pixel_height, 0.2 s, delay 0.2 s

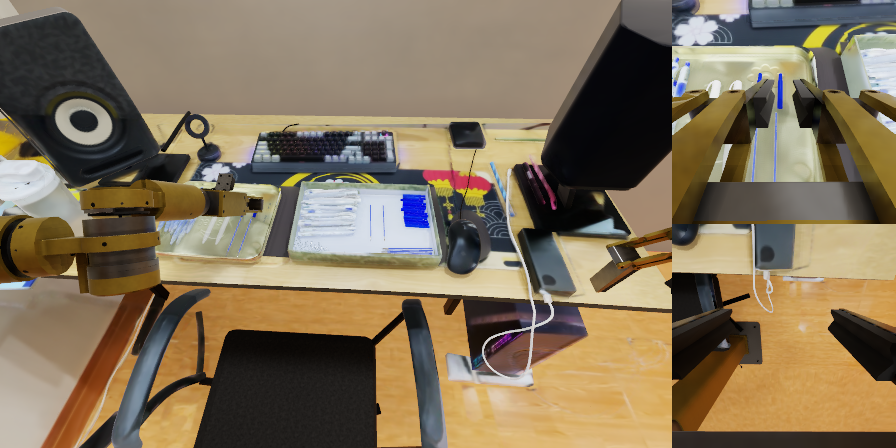R 412 417 206, -2 100 2, 100 3 -6, 91. L -202 509 470, 8 74 66, 99 -1 -11, 20. Camera 558, -2 78 63, 100 3 0

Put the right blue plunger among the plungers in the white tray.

R631289141500500500500 L252205041500500500499
